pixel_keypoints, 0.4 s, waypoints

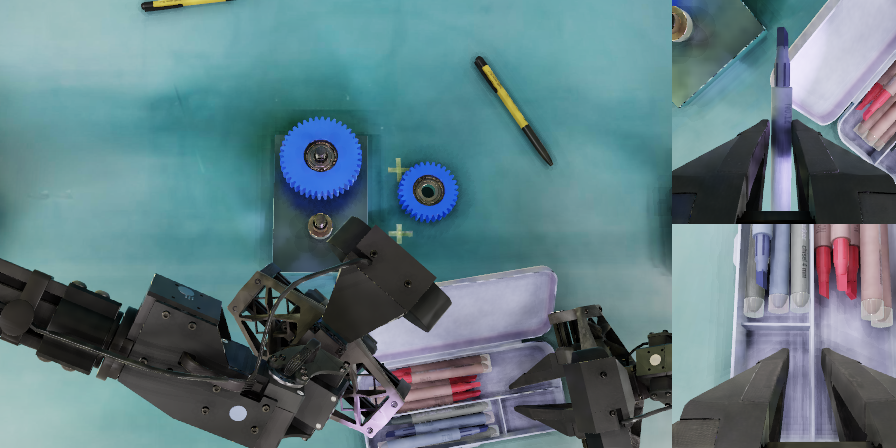R 192 176 772, -68 27 68, -18 -96 20, 16. L 3 89 674, 23 -12 97, 75 66 -9, 10. Camera 804, 2 -21 -98

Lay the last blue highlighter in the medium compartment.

R796730504689775505683729504 L542804481586776479577743480
